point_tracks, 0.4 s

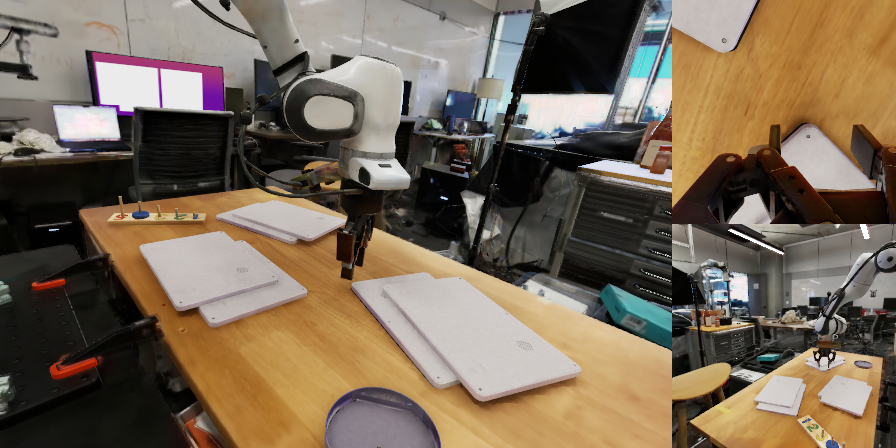R 31 79 642, -10 93 35, 37 -30 88, 52. Camera 333, 8 -94 -34
0: (360.8, 205.0, 0.600)
1: (346.0, 275.7, 0.610)
2: (358.7, 259.8, 0.674)

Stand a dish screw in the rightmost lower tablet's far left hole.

0: (359.2, 202.7, 0.596)
1: (345.3, 274.1, 0.606)
2: (358.6, 258.7, 0.669)
